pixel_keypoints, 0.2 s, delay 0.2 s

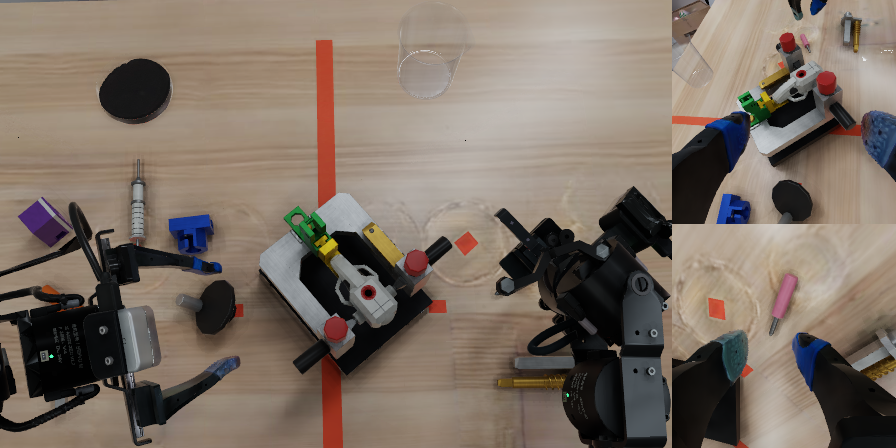R 202 51 762, 1 1 100, 69 73 -1, 30. L -91 75 633, 89 -15 42, 19 98 -5, 69. Camera 816, 0 -30 -95

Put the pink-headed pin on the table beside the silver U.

R742530519695534518720592507 L238679502398719501378551503
